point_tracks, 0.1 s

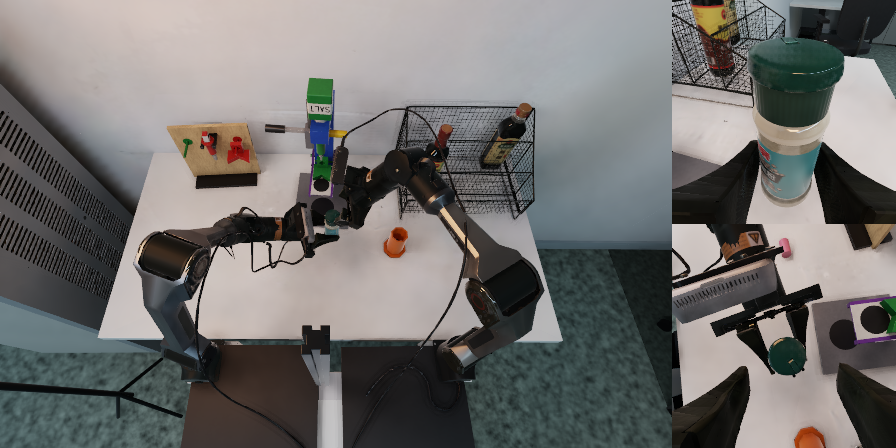R 15 -36 814, -49 32 81, 17 -88 45, 65. L -9 16 911, 91 3 40, 17 87 -46, 38. Camera 965, 2 -46 -89
0: (373.0, 186.9, 0.717)
1: (339.4, 224.8, 0.795)
2: (345.4, 192.3, 0.833)
10: (286.3, 229.0, 0.863)
11: (334.3, 240.4, 0.898)
12: (330.4, 220.2, 0.925)

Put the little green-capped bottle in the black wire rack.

0: (373.1, 187.0, 0.717)
1: (339.4, 225.1, 0.795)
2: (345.5, 192.2, 0.833)
10: (286.5, 226.0, 0.860)
11: (334.2, 234.2, 0.899)
12: (331.4, 219.5, 0.917)
